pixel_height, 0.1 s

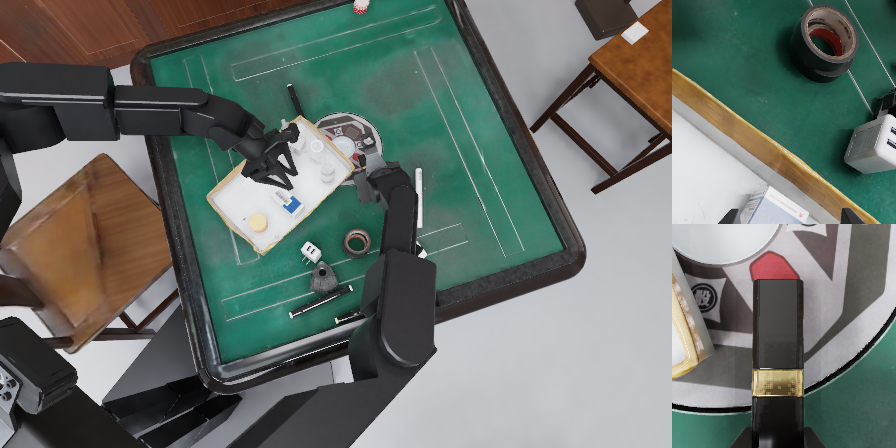R 68 887 348, -16 87 46, 94 0 34, 17. L -105 792 310, 62 68 -39, -18 -37 -91, 37. Camera 926, -1 97 26, 100 1 0

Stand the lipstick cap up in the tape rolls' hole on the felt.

R375172062503501500495 L290179133500500500499
